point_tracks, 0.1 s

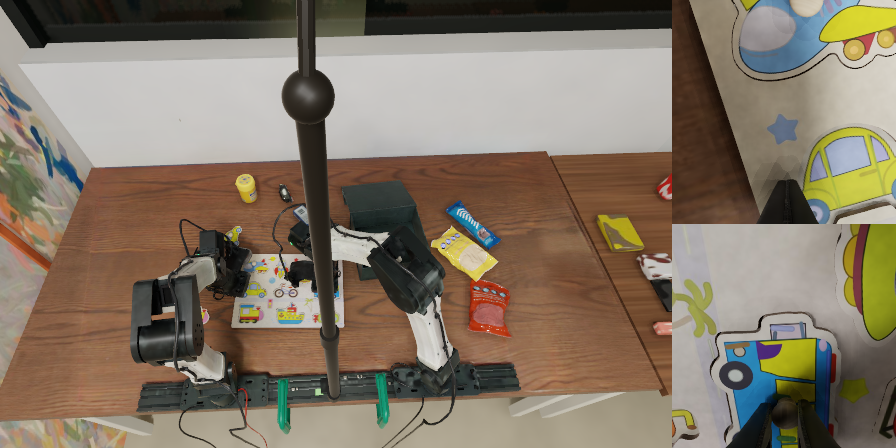R -29 173 1061, -1 56 83, 4 -83 56, 12. L -264 173 1066, 15 32 93, 96 18 -22, 0. Camera 997, 0 -57 -82
0: (324.9, 266.5, 0.962)
1: (325.2, 292.4, 1.052)
2: (325.9, 281.8, 1.070)
10: (221.4, 278.5, 0.953)
11: (243.3, 287.5, 1.063)
12: (236.8, 285.9, 1.068)

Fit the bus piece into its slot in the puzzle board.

0: (325.2, 266.9, 0.964)
1: (325.9, 291.0, 1.057)
2: (326.3, 284.3, 1.068)
10: (222.0, 281.4, 0.955)
11: (243.6, 291.6, 1.064)
12: (237.0, 290.1, 1.068)
